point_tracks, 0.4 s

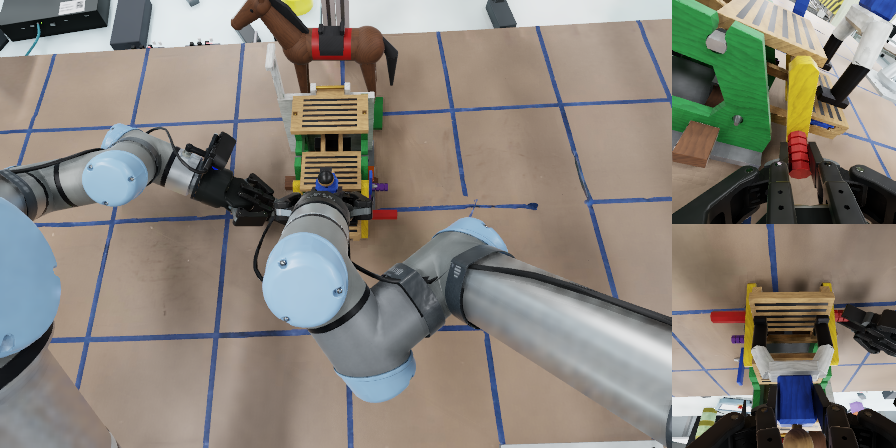R -14 -46 675, 5 -33 94, -100 1 6, 35. L -98 -18 817, 89 37 27, -4 65 -76, 20. Camera 791, -5 -40 -91
0: (320.8, 218.8, 0.561)
1: (344.7, 194.4, 0.673)
2: (309.7, 194.9, 0.676)
10: (223.4, 189.4, 0.784)
11: (282.8, 221.3, 0.802)
12: (285.5, 208.0, 0.832)

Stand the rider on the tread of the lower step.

0: (321.3, 220.4, 0.568)
1: (333.7, 196.5, 0.681)
2: (321.0, 196.6, 0.682)
10: (223.4, 189.3, 0.784)
11: (283.5, 217.8, 0.809)
12: (284.8, 211.1, 0.825)
